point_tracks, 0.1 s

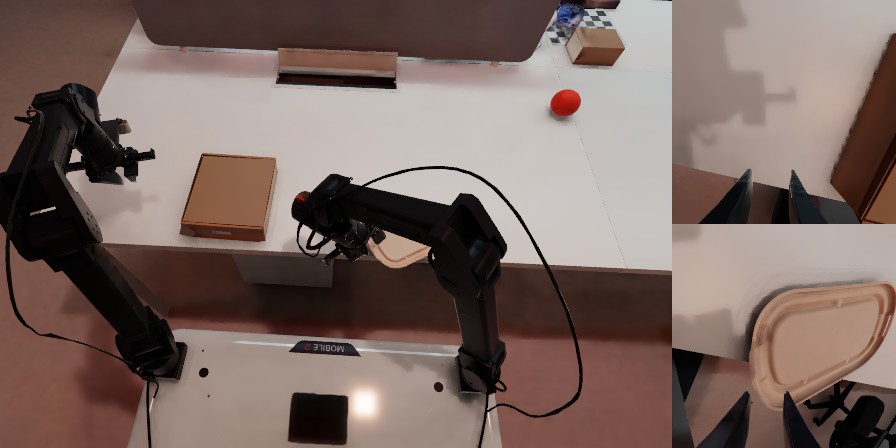R 78 45 862, 43 24 87, 78 -59 -22, 23. L -460 -97 867, -5 37 93, 98 -18 12, 25. Camera 828, 2 -50 -86
0: (349.8, 232.3, 0.758)
1: (363.8, 250.1, 0.867)
2: (379.4, 238.8, 0.858)
10: (99.1, 150.4, 0.756)
11: (137.6, 178.1, 0.870)
12: (116.3, 181.5, 0.864)

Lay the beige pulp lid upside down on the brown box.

0: (349.5, 237.3, 0.776)
1: (363.2, 254.5, 0.885)
2: (378.8, 243.0, 0.876)
10: (99.1, 150.5, 0.756)
11: (137.9, 178.2, 0.870)
12: (116.0, 181.6, 0.864)
